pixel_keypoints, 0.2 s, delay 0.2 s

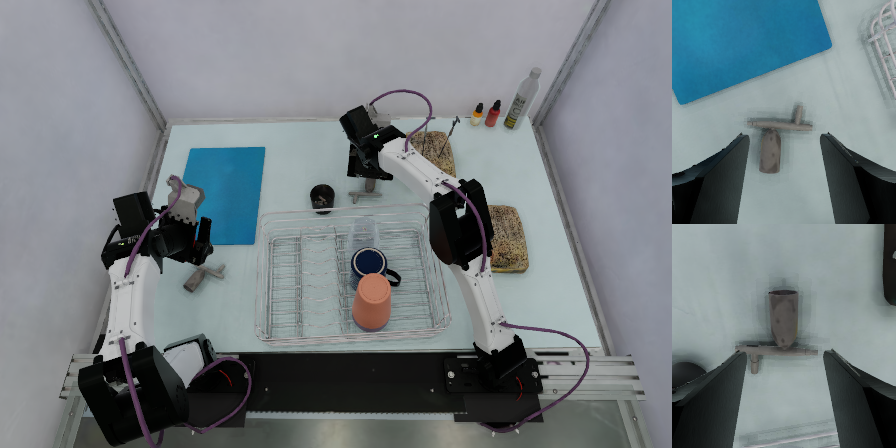R 91 -132 1092, 11 -7 99, 99 12 -10, 61. L -310 44 934, 25 -19 95, 94 30 -18, 57. Camera 952, -3 -51 -86

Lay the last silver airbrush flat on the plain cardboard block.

R534423504520424505553430502 L312594536366581527336561533
